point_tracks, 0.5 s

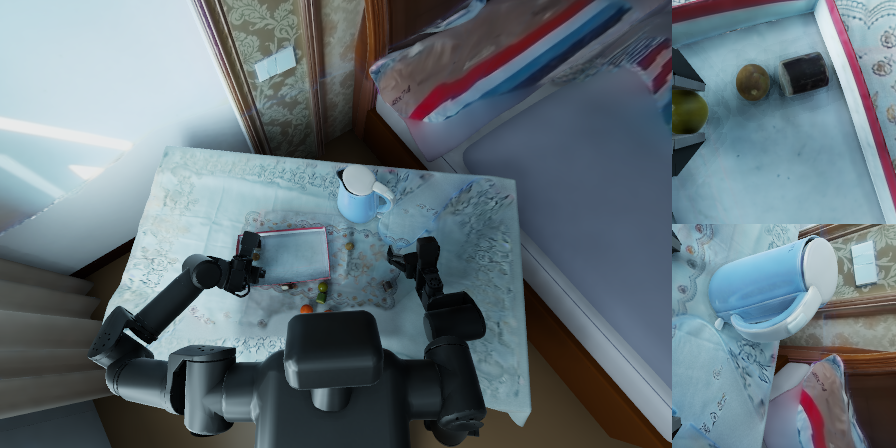R 212 53 1040, -14 -59 80, 99 -15 6, 107. L -272 162 1205, 7 10 99, 97 22 -9, 32. Camera 1219, -1 -34 -94
0: (421.4, 270.2, 0.945)
1: (386.8, 245.5, 1.037)
2: (428.7, 238.7, 1.044)
10: (244.9, 272.8, 1.086)
11: (263.4, 273.3, 1.203)
12: (249.0, 269.8, 1.207)

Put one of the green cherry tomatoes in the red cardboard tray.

10: (245.5, 273.0, 1.095)
11: (265.5, 274.0, 1.211)
12: (248.0, 269.6, 1.217)
